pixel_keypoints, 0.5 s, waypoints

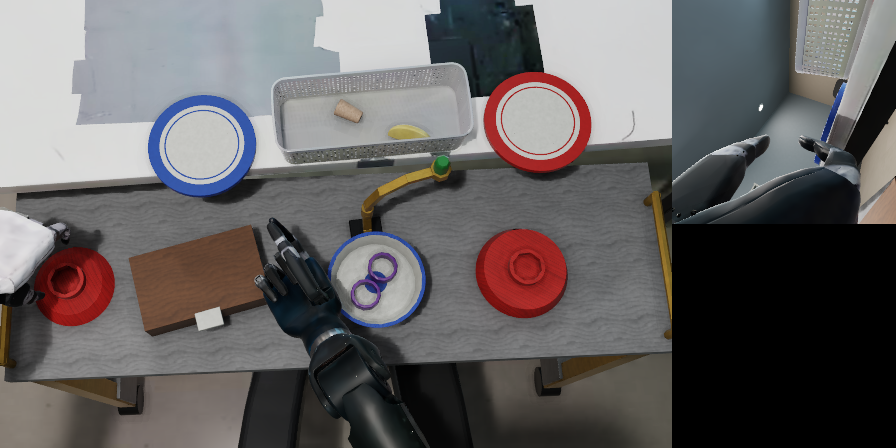R -77 1 1012, -49 -85 -17, -2 -18 98, 26, tips -3 93 168, -4 143 177, -13 98 123, -34 102 116, -48 104 110. L -360 57 1037, -3 34 94, 47 -83 31, 66, tips 1 107 135, 1 197 135, 10 127 91, 27 127 89, 49 130 87. Camera 1004, 0 -28 -96

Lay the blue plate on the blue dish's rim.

R443596500397465534399476537t500501500i500500500 L180522500232524501191615499t500500500
